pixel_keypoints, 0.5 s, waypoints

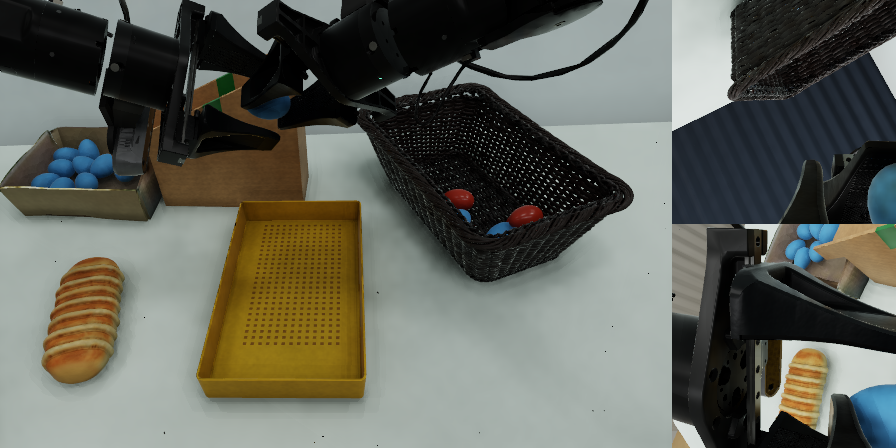R -55 -104 424, -78 24 58, 63 26 73, 34. L -62 -104 430, 87 17 45, -1 -93 36, 64. Camera 416, -2 -75 -66

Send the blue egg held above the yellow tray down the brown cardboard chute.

R552221498416302508454334490 L281256500430293483427353519
